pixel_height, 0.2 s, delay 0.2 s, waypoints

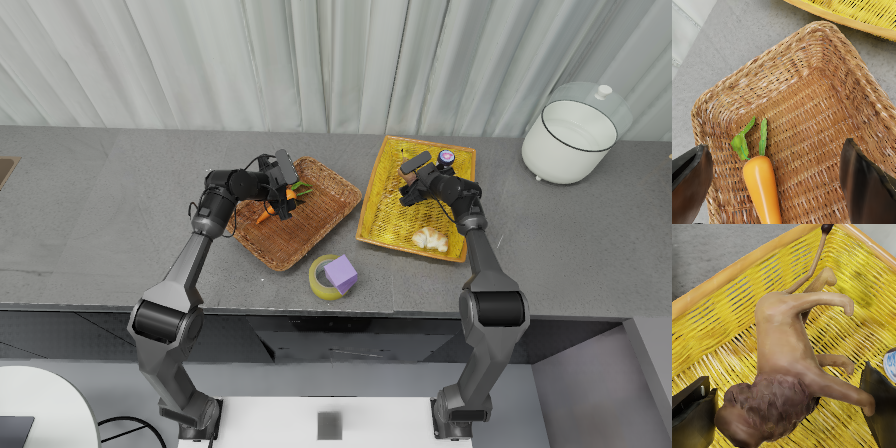R 217 749 602, -24 68 69, 84 -20 50, 73. L -96 687 534, 48 70 53, 34 41 -85, 71. Camera 874, 1 84 53, 100 -1 0

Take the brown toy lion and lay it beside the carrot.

R400184160518458481459 L312201223516534503512
